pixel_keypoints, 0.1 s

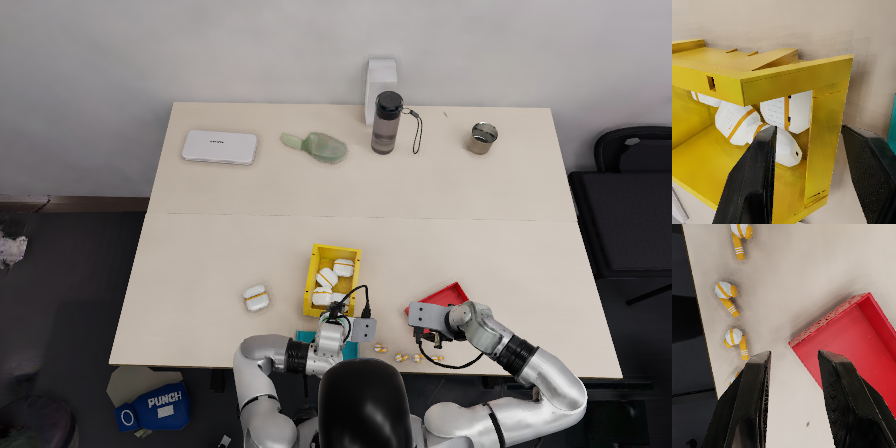R 199 237 902, -36 36 86, 17 -88 44, 27. L 1 210 949, 8 -6 99, -14 99 7, 37. Camera 998, -1 -43 -90

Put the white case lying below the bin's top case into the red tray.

R613640501580670500582635503 L485648463489649467492608470
